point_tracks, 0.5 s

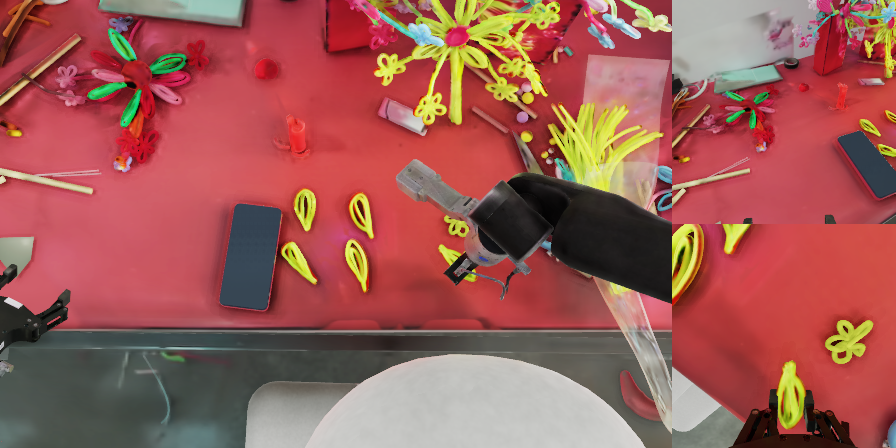R 186 60 1119, -6 24 97, 70 -68 21, 23. L -377 81 949, 32 -56 76, 91 40 -9, 69. Camera 1138, 0 -26 -97
0: (482.3, 247.8, 1.002)
1: (452.6, 274.7, 1.114)
2: (472.2, 254.6, 1.123)
10: (-31.4, 354.7, 0.857)
11: (66.4, 303.2, 0.945)
12: (3.9, 273.8, 0.953)

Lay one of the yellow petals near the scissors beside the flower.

0: (505.7, 249.2, 1.030)
1: (473.5, 276.1, 1.143)
2: (503.5, 257.7, 1.150)
